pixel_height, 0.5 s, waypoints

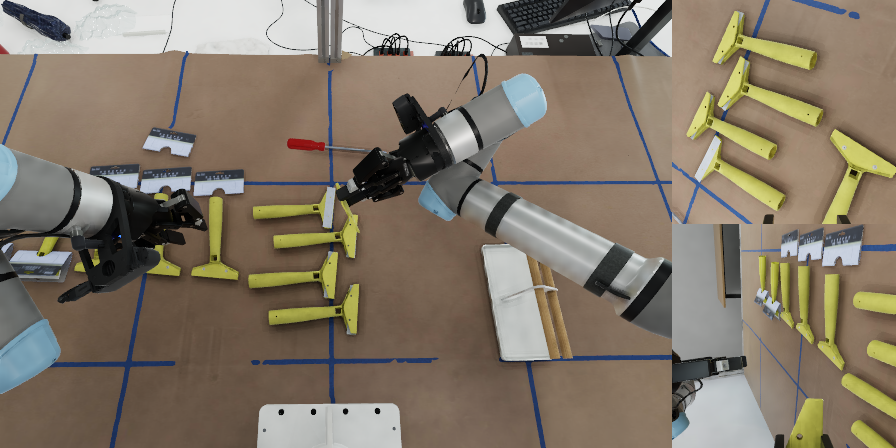R 29 557 269, -85 38 -35, 40 92 4, 27. L -228 565 207, 32 93 16, -85 36 -39, 44. Camera 779, 2 93 37, 100 -2 0

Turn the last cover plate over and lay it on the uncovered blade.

R343215131512519438473 L153232202480499538501
